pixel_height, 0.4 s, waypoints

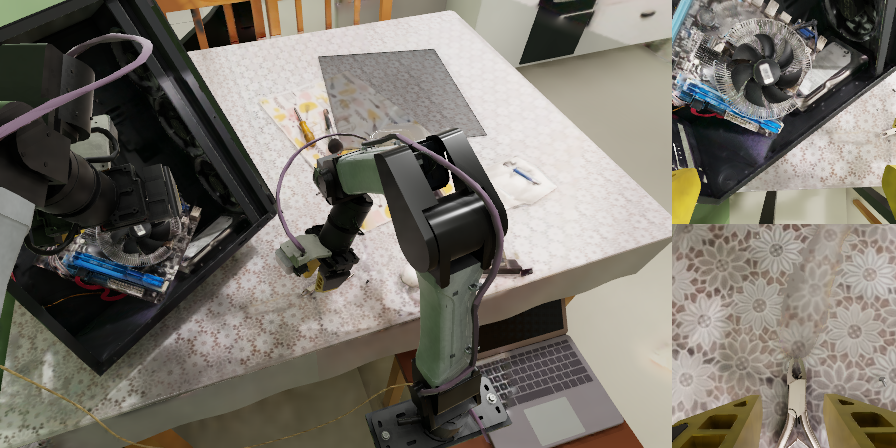R -43 683 412, -40 87 -29, -59 0 81, 31. L -264 404 335, -13 87 47, 95 -2 30, 94. Camera 719, 0 78 62, 100 1 0

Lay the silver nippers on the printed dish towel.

R312285015499501500499 L120215315
